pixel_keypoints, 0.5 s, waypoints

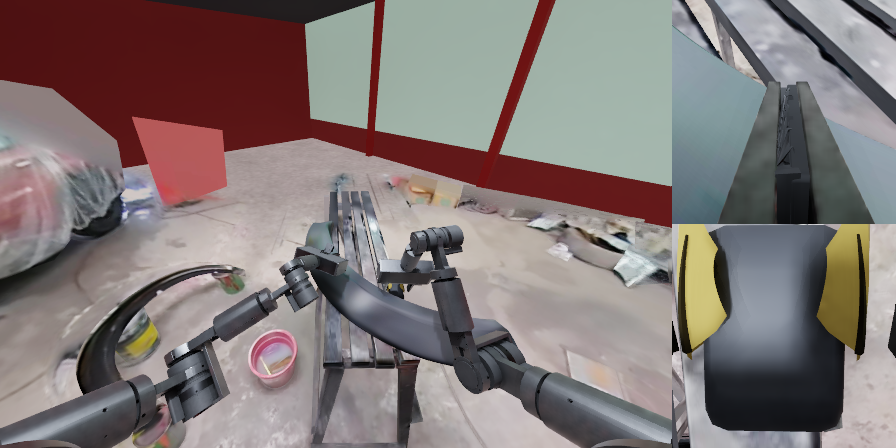R 221 231 827, 3 62 79, 100 2 -5, 75. L 3 125 892, 43 2 90, 87 26 -42, 0. Base. Camera 1592, -1 -85 -53

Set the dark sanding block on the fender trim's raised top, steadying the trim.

R567574502548595502572597502 L486554501503549501498547501 B500500500
